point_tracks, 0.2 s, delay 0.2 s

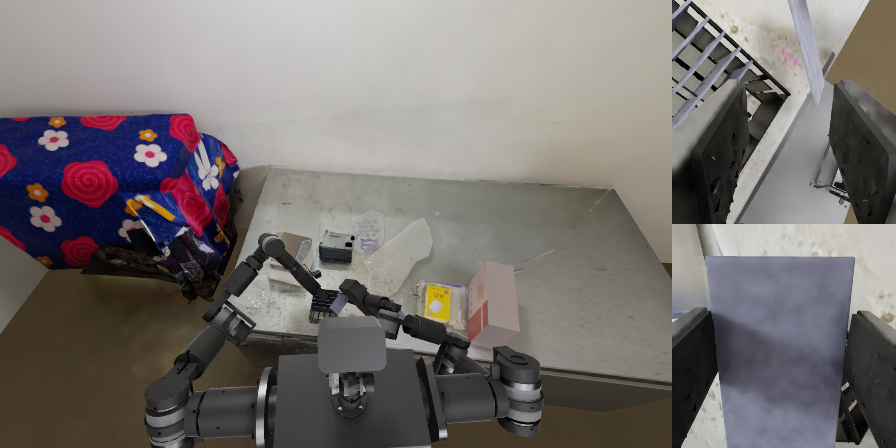R 42 275 1204, -41 11 90, 66 72 22, 46. L -53 260 1168, 58 67 46, 42 24 -88, 29. Camera 1246, 0 -62 -79
0: (362.0, 299.1, 1.096)
1: (341.2, 289.9, 1.197)
2: (352.4, 301.3, 1.211)
10: (301.5, 274.5, 1.113)
11: (324.3, 296.7, 1.146)
12: (319.2, 291.0, 1.190)

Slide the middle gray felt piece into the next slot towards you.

0: (356.8, 306.4, 1.074)
1: (338.1, 290.3, 1.175)
2: (345.0, 303.0, 1.191)
10: (300.0, 272.9, 1.107)
11: (325.7, 293.5, 1.134)
12: (319.5, 290.2, 1.177)
